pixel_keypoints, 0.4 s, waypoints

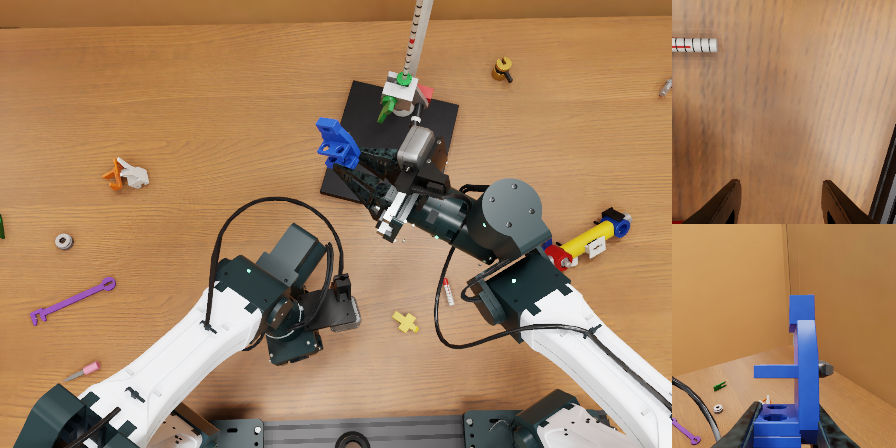R 13 -70 642, -88 -47 9, 48 -82 33, 25. L -42 168 841, 28 43 86, 23 84 -49, 40. Camera 928, 0 -32 -95

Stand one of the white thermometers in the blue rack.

R606482504507418510516398497 L468642500473690520481635505
